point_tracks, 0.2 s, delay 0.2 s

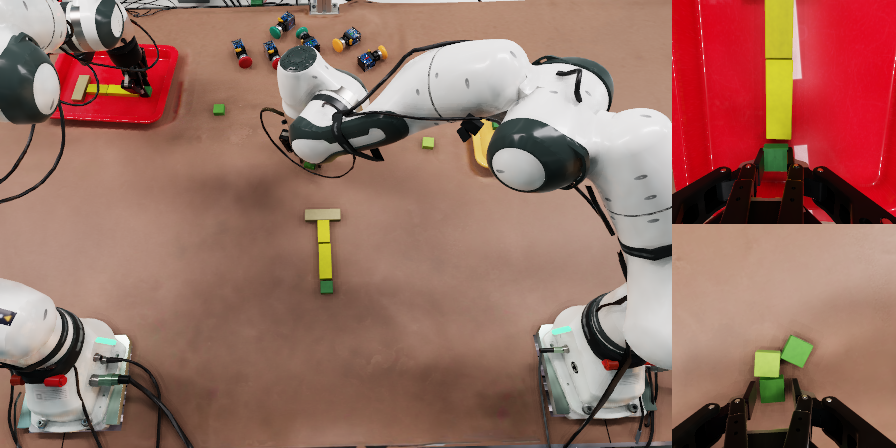R -61 -157 1165, 3 40 92, 95 28 -16, 44. L -511 -359 1255, 0 43 90, 6 -90 43, 27. Camera 1016, -1 -41 -91
0: (306.9, 132.9, 1.055)
1: (299.3, 157.4, 1.170)
2: (323.6, 164.0, 1.160)
10: (126.6, 55.6, 1.146)
11: (146.8, 82.6, 1.265)
12: (142.6, 96.4, 1.245)

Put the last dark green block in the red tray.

0: (307.2, 133.8, 1.056)
1: (298.2, 158.4, 1.170)
2: (322.8, 164.8, 1.162)
10: (126.4, 55.8, 1.150)
11: (146.9, 79.7, 1.272)
12: (141.4, 98.4, 1.246)
